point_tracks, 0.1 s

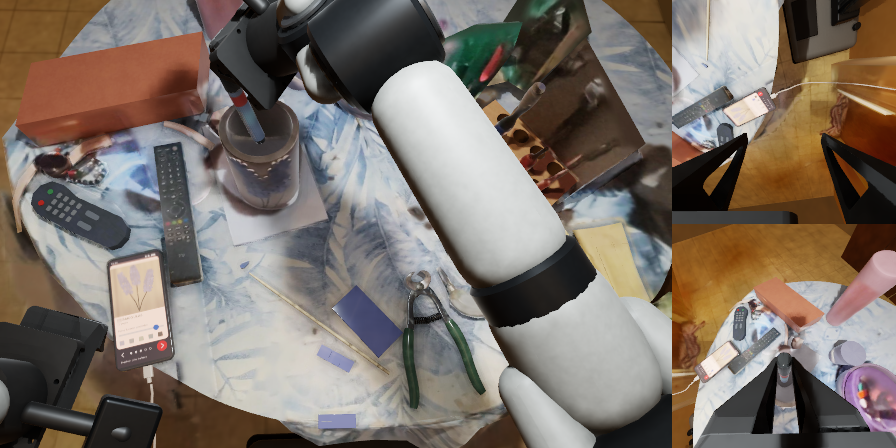R -113 -165 459, -66 -8 75, 48 -81 33, 17. L -240 158 404, -5 35 94, -23 91 -35, 90. Camera 638, 5 -35 -94
0: (294.9, 34.6, 0.369)
1: (215.5, 75.4, 0.453)
2: (235.9, 50.1, 0.465)
10: (-23.6, 402.0, 0.292)
11: (41.4, 466.1, 0.385)
12: (94.9, 338.7, 0.424)

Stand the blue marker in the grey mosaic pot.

0: (299.5, 65.3, 0.400)
1: (227.3, 95.4, 0.486)
2: (242.6, 74.9, 0.495)
10: (-23.5, 402.2, 0.292)
11: (41.6, 466.2, 0.385)
12: (94.9, 339.1, 0.424)
